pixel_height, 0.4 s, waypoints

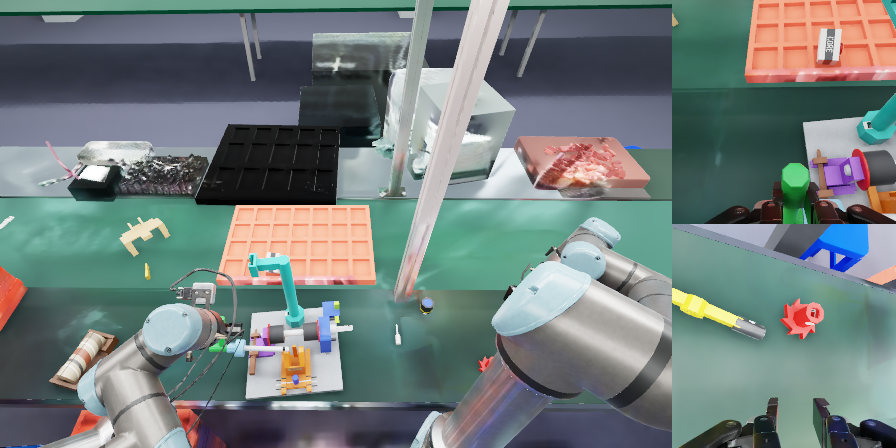R 470 879 483, -40 90 -16, -91 -41 -4, 32. L -274 785 391, -6 90 44, 100 6 2, 20. Camera 974, 0 73 68, 100 0 0

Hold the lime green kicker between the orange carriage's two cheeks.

R521312090494509495499 L215331185501499500480
